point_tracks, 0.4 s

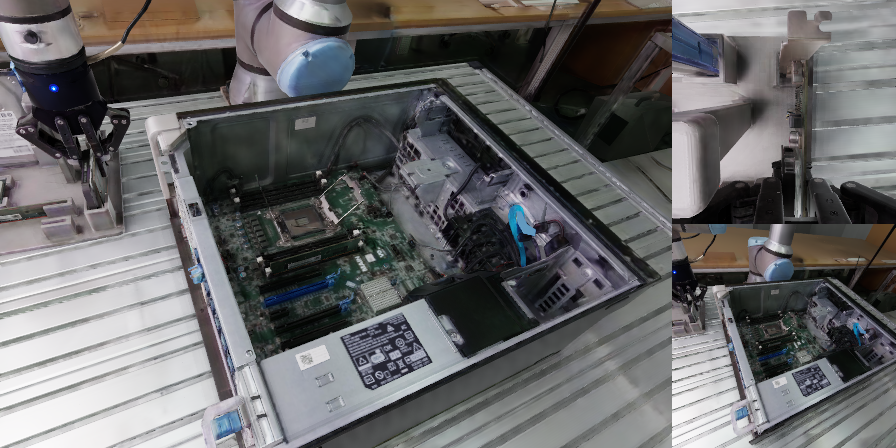R -350 -81 587, -12 68 72, 93 -18 33, 17. Camera 490, 14 -65 -75
0: (64.3, 92.2, 0.500)
1: (79.7, 169.9, 0.581)
2: (108.4, 166.3, 0.593)

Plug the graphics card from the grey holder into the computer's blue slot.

0: (64.0, 89.6, 0.498)
1: (86.1, 167.1, 0.582)
2: (101.7, 165.3, 0.588)
